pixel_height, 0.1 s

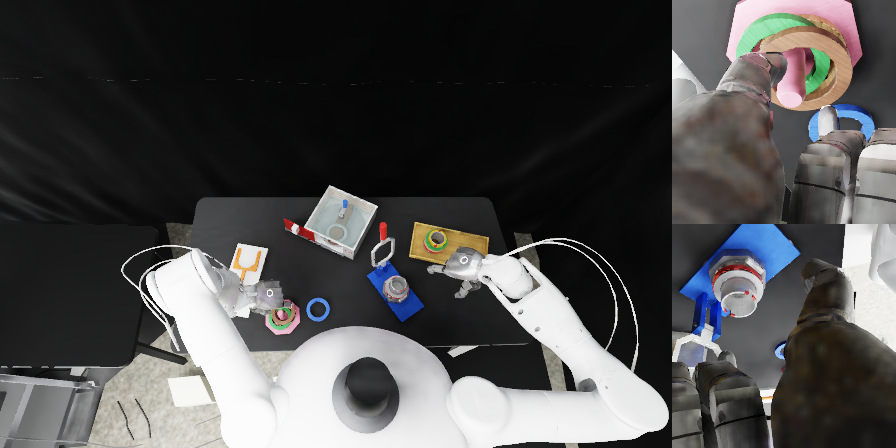R 323 1057 337, 0 100 1, 66 0 -75, 84, tips -53 -54 197, -49 -151 196, -18 -80 94, 2 -80 88, 23 -81 82. L -203 1219 302, -4 99 10, 93 0 37, 44, tips -44 74 196, -42 126 197, -17 77 97, 3 78 91, 24 78 85. Camera 1295, -1 90 45, 100 1 0

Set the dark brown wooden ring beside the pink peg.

R448281237500500500502t500499500i500501500 L277308071500500500516t498495501i498507501
